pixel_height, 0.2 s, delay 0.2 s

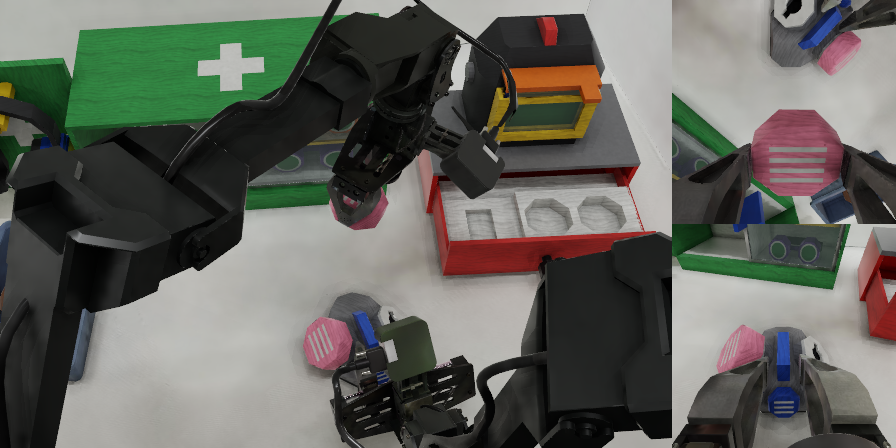R 44 767 344, -30 47 83, 94 0 34, 27. L 24 625 448, -23 97 -9, -47 -19 -86, 56. Camera 826, 0 83 55, 100 0 0

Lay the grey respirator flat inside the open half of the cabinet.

R372340055500500501494 L358198201500500500459
